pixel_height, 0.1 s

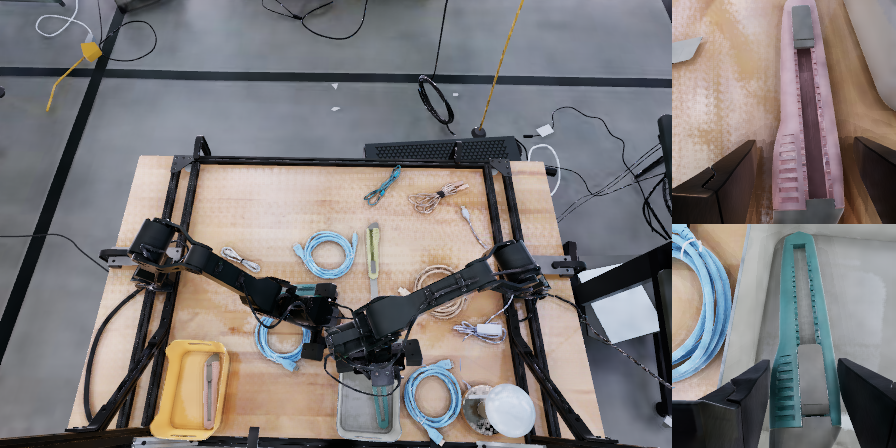R 98 965 70, 8 89 -45, -99 4 -11, 35. L 11 1021 179, 66 74 -12, -18 0 -98, 49. Camera 1033, 0 91 41, 100 0 0

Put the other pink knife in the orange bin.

R379374064501499500465 L339329011500500500501
